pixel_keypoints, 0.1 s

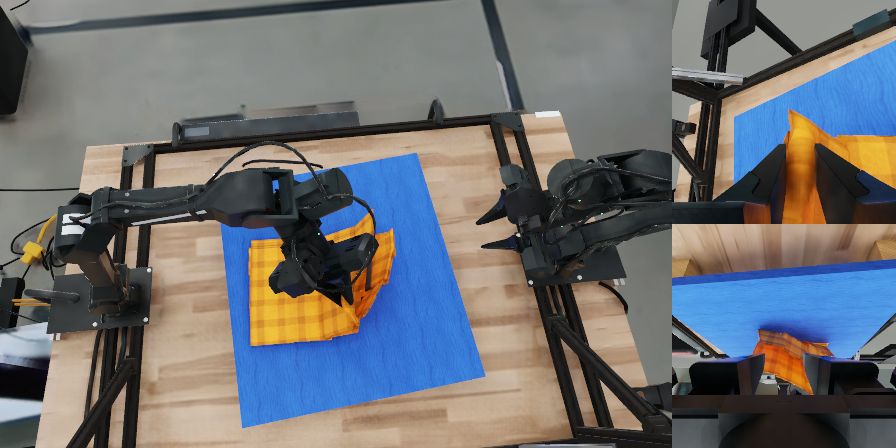R 259 17 773, -71 33 62, 9 92 -38, 40. L 14 120 716, 51 80 31, -79 29 53, 13. Camera 966, -2 -38 -92

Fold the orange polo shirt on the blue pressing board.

R718479500645489501652541499 L427528495469616484477612491
